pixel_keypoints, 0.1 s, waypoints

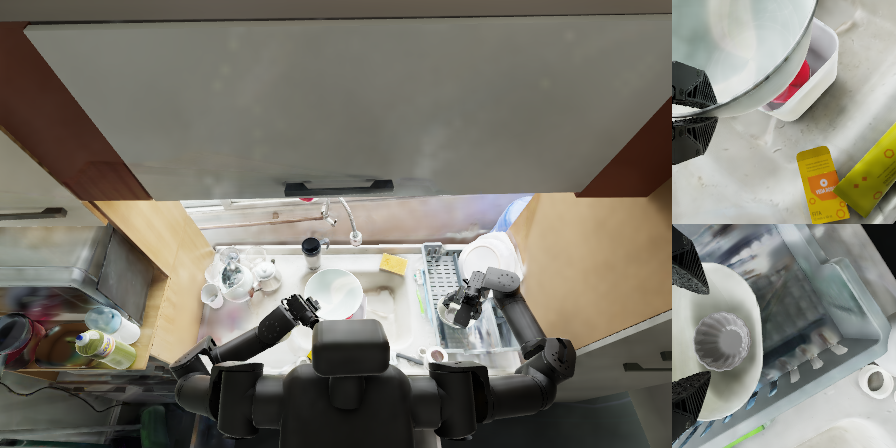R 465 338 1334, 5 56 83, -87 -38 31, 72. L -82 323 1295, 10 26 96, -75 65 -10, 5. Camera 1509, -1 -54 -84

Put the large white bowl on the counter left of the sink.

R628613501632640502606621502 L461645493465645494468641494
